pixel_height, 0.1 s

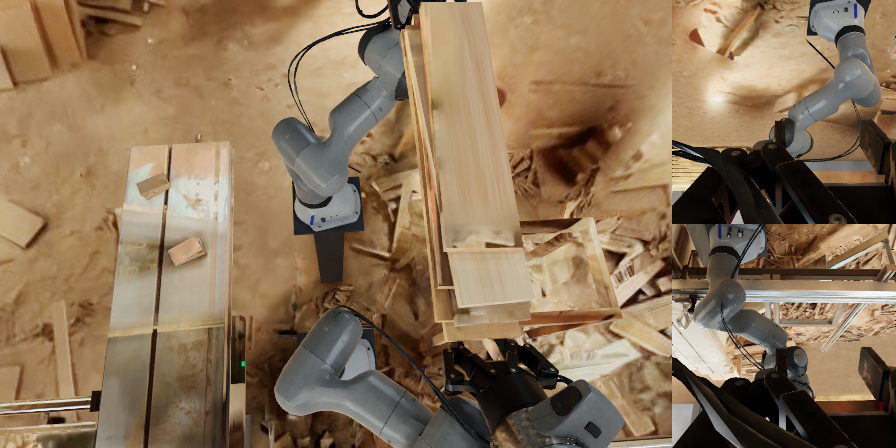R 165 634 585, 5 73 -68, 100 0 7, 56. L 201 634 67, -4 73 68, -100 -1 -6, 56. Camera 1355, 0 94 35, 100 0 0

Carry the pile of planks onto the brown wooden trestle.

R439049730497501500501 L492324730502499500500
